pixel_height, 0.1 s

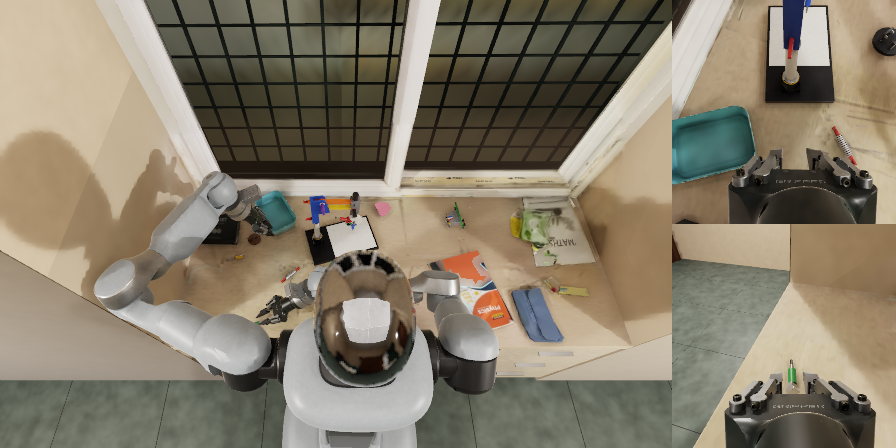R -287 1278 368, -78 59 -22, -27 0 96, 24. L -244 1141 642, 35 93 10, 27 0 -96, 30. Camera 1309, -2 86 50, 100 2 0

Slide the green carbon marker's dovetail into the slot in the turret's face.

R258322023500500500499 L272231168500500500499
